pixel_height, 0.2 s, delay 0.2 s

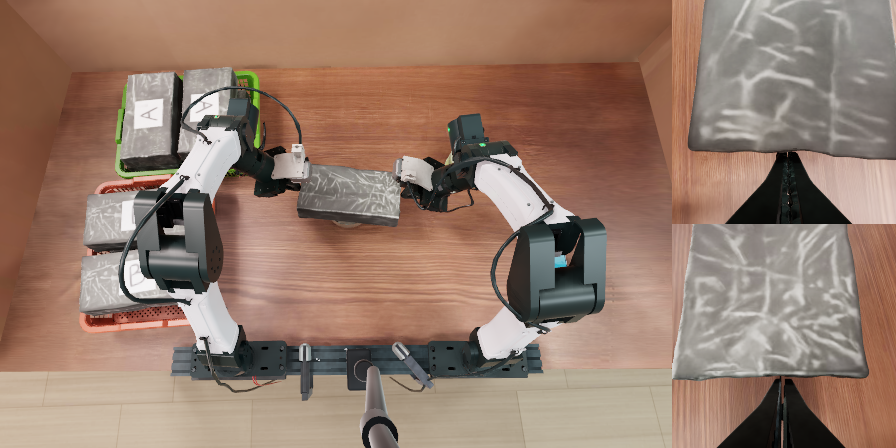R 138 808 326, -59 81 7, 12 0 99, 0. L -108 814 351, 56 83 -6, -8 -1 -100, 0. Camera 913, -2 95 31, 100 2 0

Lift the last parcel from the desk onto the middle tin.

R416197106499503503540 L286184116501502496540
